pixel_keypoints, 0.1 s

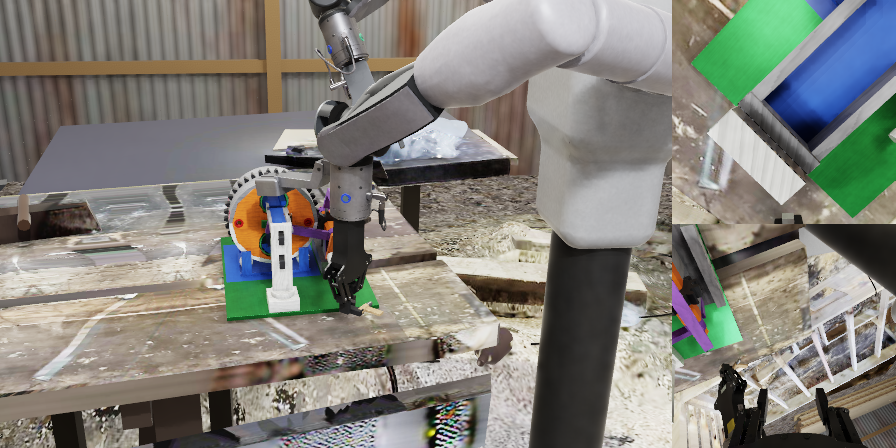R 76 -125 1193, 35 93 -10, 93 -35 -7, 45. L 16 114 1090, -1 93 37, 55 -31 78, 10. Camera 531, 0 -93 -36

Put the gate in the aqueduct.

R521279500527395500568371500 L526493492518601495510608503
